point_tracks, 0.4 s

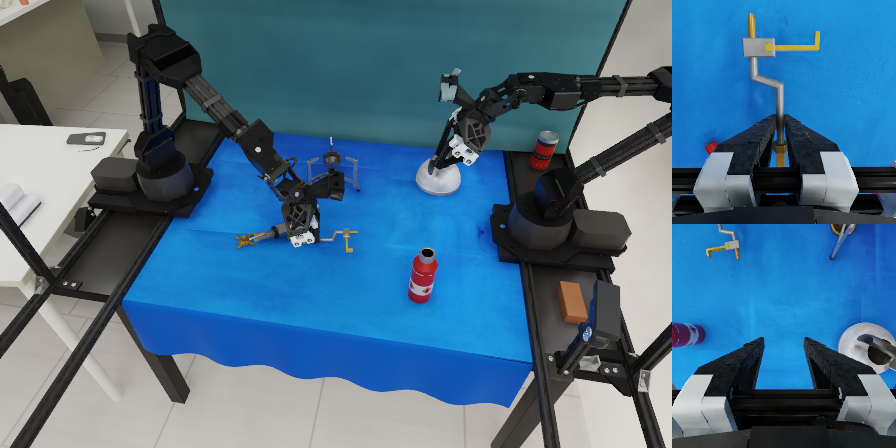R 226 -145 961, -55 52 66, 18 -69 70, 42. L -45 31 1015, 37 66 66, 0 70 -71, 7. Camera 792, -1 -71 -70
0: (481.8, 120.2, 0.882)
1: (439.5, 165.8, 0.939)
2: (440.0, 149.2, 0.982)
10: (294.2, 201.3, 0.937)
11: (316.4, 241.7, 1.006)
12: (316.7, 233.2, 1.025)

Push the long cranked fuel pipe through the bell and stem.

0: (481.8, 120.2, 0.882)
1: (439.6, 166.0, 0.939)
2: (440.1, 149.2, 0.982)
10: (293.8, 200.0, 0.934)
11: (316.4, 239.5, 1.005)
12: (316.6, 233.3, 1.020)
